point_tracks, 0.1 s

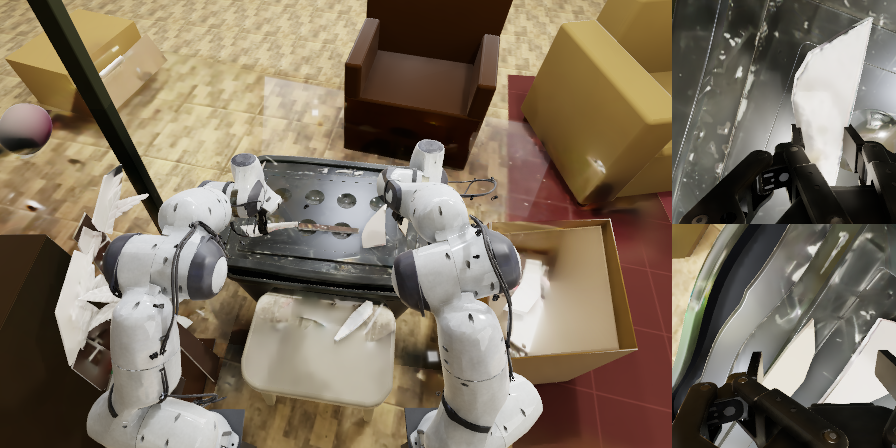R 255 -18 1297, 1 56 83, -91 35 -23, 88. L -251 13 1339, 1 56 83, -22 -81 55, 34. Camera 1177, -1 -56 -83
0: (417.0, 197.0, 1.197)
1: (424.6, 213.3, 1.309)
2: (397.2, 224.3, 1.285)
10: (258.3, 207.4, 1.240)
11: (263.6, 221.6, 1.354)
12: (265.4, 234.1, 1.325)

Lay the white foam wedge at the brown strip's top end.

0: (414.7, 194.8, 1.218)
1: (423.5, 212.9, 1.325)
2: (394.5, 220.1, 1.309)
10: (257.5, 201.9, 1.258)
11: (263.7, 220.1, 1.363)
12: (263.5, 224.8, 1.351)
